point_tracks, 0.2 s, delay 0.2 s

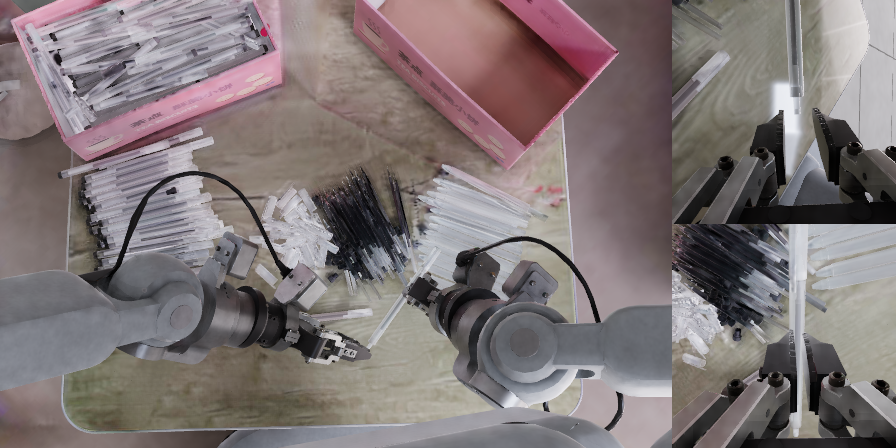R 91 87 1136, -30 -8 95, 76 59 29, 8. L 28 157 1127, 71 29 64, 56 30 -77, 19. Camera 1204, 0 -16 -99
0: (449.9, 309.9, 1.022)
1: (400.8, 287.6, 1.132)
2: (417.5, 300.4, 1.140)
10: (285.9, 329.5, 1.051)
11: (367.7, 357.1, 1.112)
12: (349.5, 344.5, 1.142)

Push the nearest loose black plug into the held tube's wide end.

0: (450.1, 309.9, 1.022)
1: (403.4, 289.5, 1.133)
2: (415.2, 298.5, 1.139)
10: (269.8, 313.2, 1.031)
11: (341.3, 331.8, 1.116)
12: (321.1, 312.6, 1.139)
